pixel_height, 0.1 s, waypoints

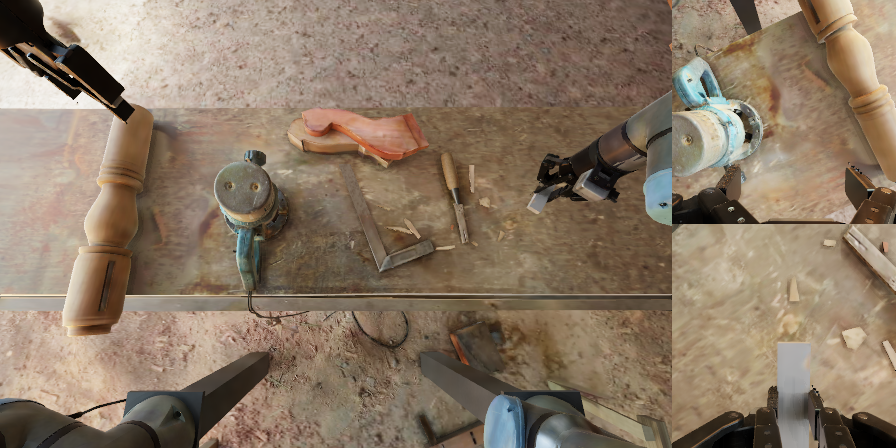R 477 579 247, 0 100 0, -80 0 60, 26. L -330 320 271, 0 100 -1, -91 0 42, 84. Camera 669, 0 96 28, 100 0 0

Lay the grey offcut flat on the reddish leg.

R507174101500529500475 L102104348500499500499
